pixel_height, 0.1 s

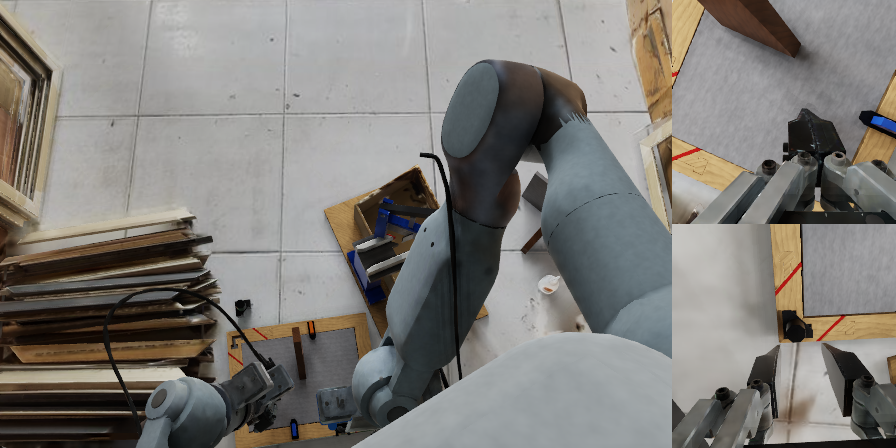R 67 1117 112, 1 100 0, -14 0 99, 31. L -97 1153 145, 32 93 21, 54 0 -84, 0. Camera 1190, 0 93 37, 100 0 0

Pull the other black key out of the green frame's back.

R376415059500500500499 L279397030500500500500
